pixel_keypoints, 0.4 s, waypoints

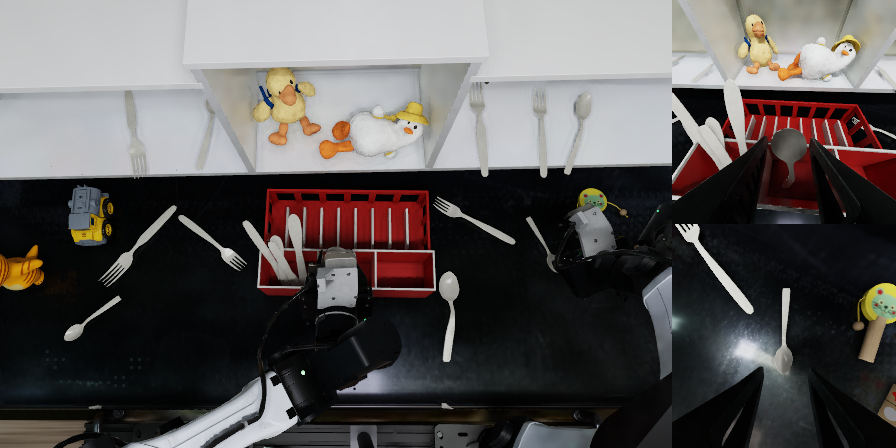R 401 63 801, -10 -5 99, 92 -38 8, 43. L 1 52 717, 0 -78 62, 100 -1 -2, 42. Camera 848, -2 -27 -96

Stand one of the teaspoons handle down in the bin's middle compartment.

R764581550702577541735556543 L495688440519571447471572448
